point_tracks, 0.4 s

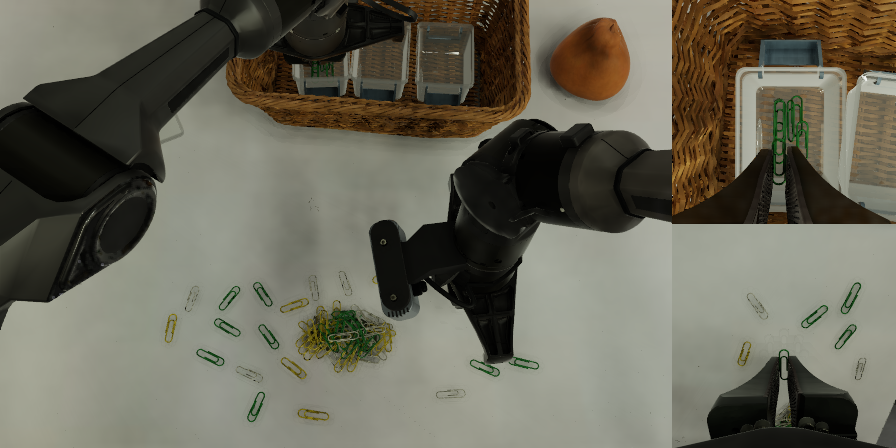R 118 64 720, 2 43 90, 12 90 -43, 6. L -21 -175 802, -2 10 100, 100 0 2, 6. Camera 724, -1 -43 -91
0: (485.0, 240.6, 0.612)
1: (462.3, 281.1, 0.726)
2: (467.8, 308.1, 0.715)
10: (314.1, 8.3, 0.683)
11: (328.1, 52.0, 0.802)
12: (302.2, 51.9, 0.802)

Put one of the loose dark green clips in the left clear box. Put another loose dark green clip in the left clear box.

0: (482.5, 203.4, 0.606)
1: (460.4, 247.5, 0.720)
2: (460.5, 268.2, 0.712)
10: (315.0, 9.7, 0.688)
11: (335.9, 51.6, 0.808)
12: (297.9, 51.8, 0.807)
